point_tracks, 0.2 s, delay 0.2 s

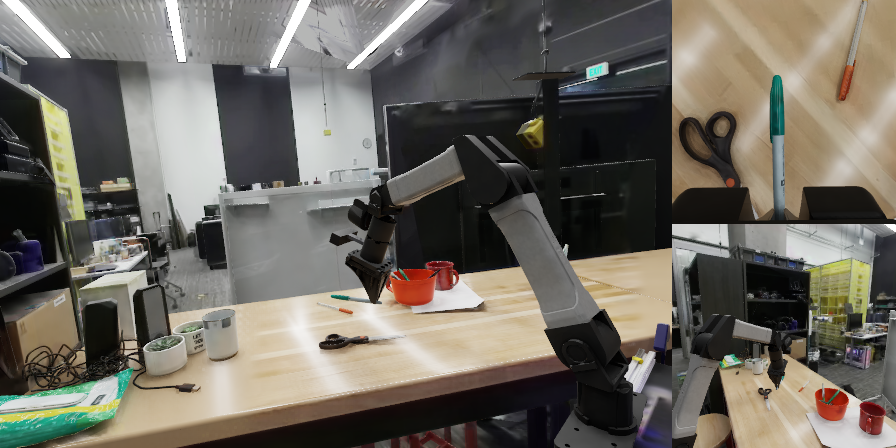R 95 180 815, -28 91 31, 51 -13 85, 7. Camera 359, -8 -99 -11
0: (391.5, 254.6, 0.779)
1: (372.9, 300.3, 0.804)
2: (377.5, 296.7, 0.827)

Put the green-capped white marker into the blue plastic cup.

0: (391.9, 256.8, 0.781)
1: (374.5, 302.1, 0.808)
2: (378.1, 299.4, 0.826)
